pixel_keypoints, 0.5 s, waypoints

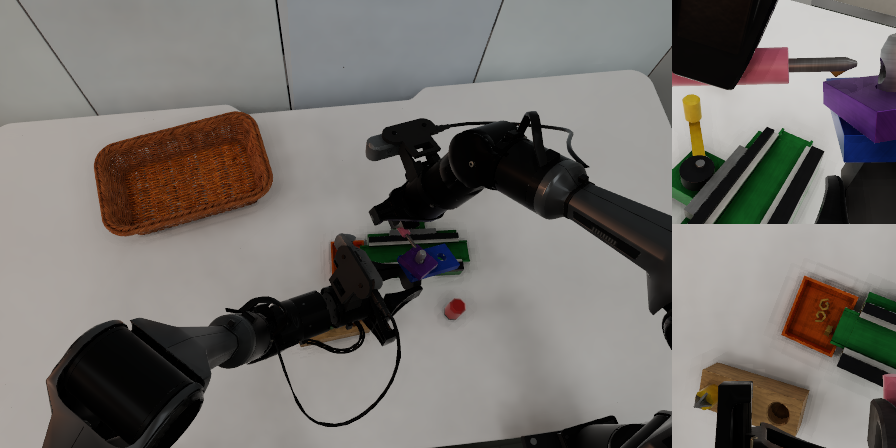R 88 -10 709, -30 31 90, 87 -29 39, 11. L 100 83 730, 87 -23 43, 45 74 -50, 34. Camera 846, 0 -38 -92

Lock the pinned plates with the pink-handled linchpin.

R606445503557498504569493498 L497623500573594512565577489
